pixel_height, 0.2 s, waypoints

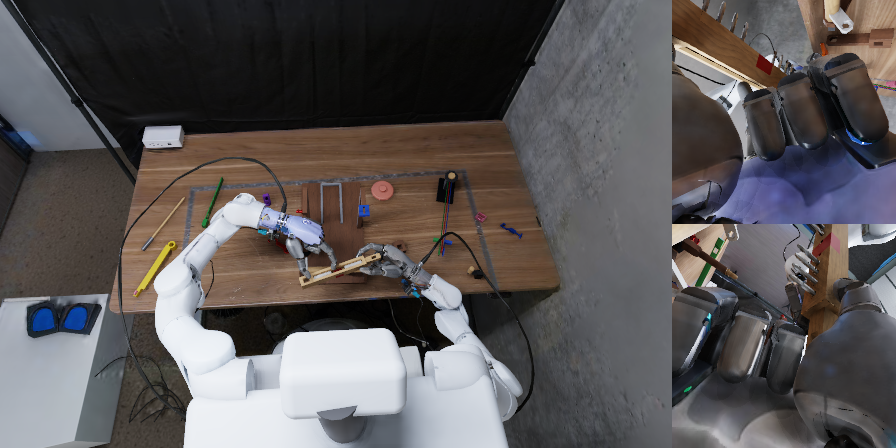R 77 1119 486, -95 -2 -32, 32 -1 -95, 26, tips -60 -148 236, -58 -183 236, -27 -148 136, -6 -149 133, 15 -156 127. L -42 1101 458, 28 70 -65, 94 -5 35, 62, tips -61 137 231, -61 210 231, -23 156 128, -4 159 124, 14 165 116. Camera 1304, 0 87 48, 100 0 0

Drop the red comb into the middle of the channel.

R361264185500500500474t500500500 L319268210500500500503t500500500i500500500
